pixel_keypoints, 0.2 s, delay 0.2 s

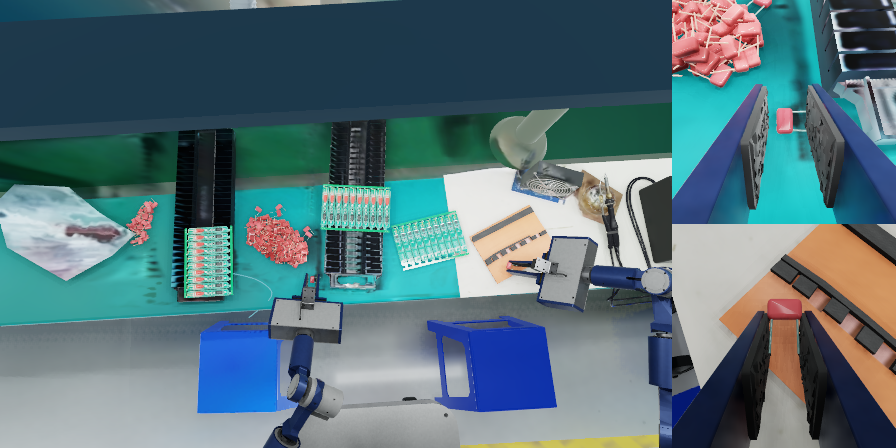R 428 105 1132, -55 0 83, 32 -92 21, 14. L -57 137 1134, 5 -55 83, 100 7 -1, 20. Camera 1162, 0 -22 -97

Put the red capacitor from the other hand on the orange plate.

R722572505675572506676560503 L471635506484583506470582506
